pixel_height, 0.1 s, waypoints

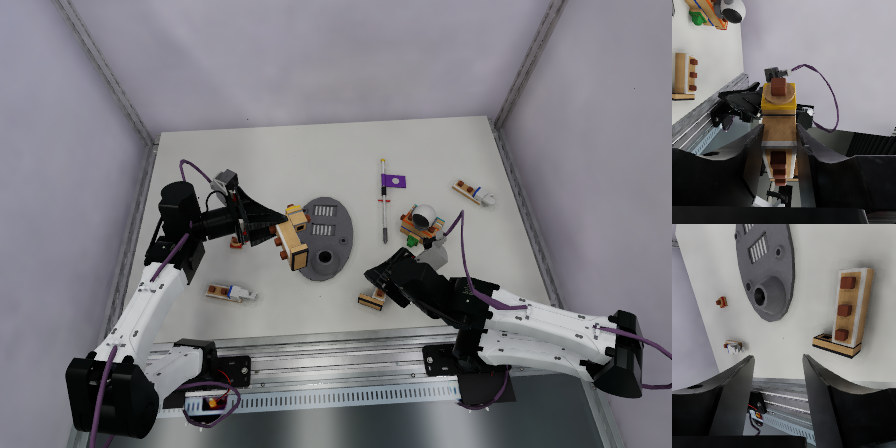R 88 836 346, -39 61 69, 66 71 -25, 52. L -120 685 407, 91 14 38, 12 -99 7, 31. Camera 974, -1 86 51, 100 1 0

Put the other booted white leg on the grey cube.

R388282118484492466500 L280222289500500499469
